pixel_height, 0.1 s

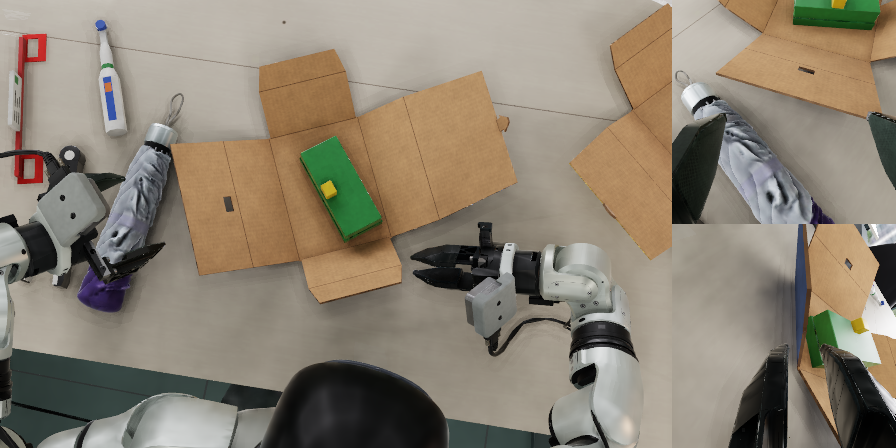R 100 873 146, -93 35 13, -18 -71 68, 20. L -212 798 188, 68 59 44, 54 0 -84, 82. Camera 922, 0 98 22, 100 0 0

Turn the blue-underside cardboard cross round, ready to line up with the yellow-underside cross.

R424266049500500500501 L139209122499500498470
